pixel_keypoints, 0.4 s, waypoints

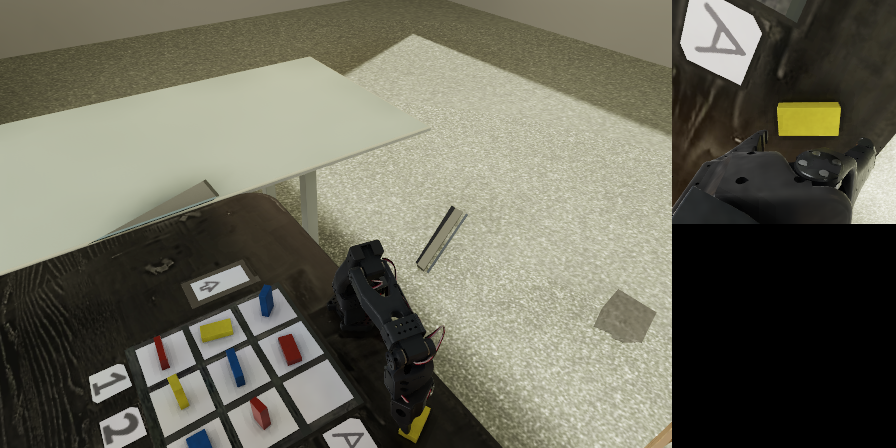R 113 296 673, 5 84 54, 54 -48 69, 70. Camera 703, 0 -77 -64

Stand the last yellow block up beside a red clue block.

R578729532561841529585769532
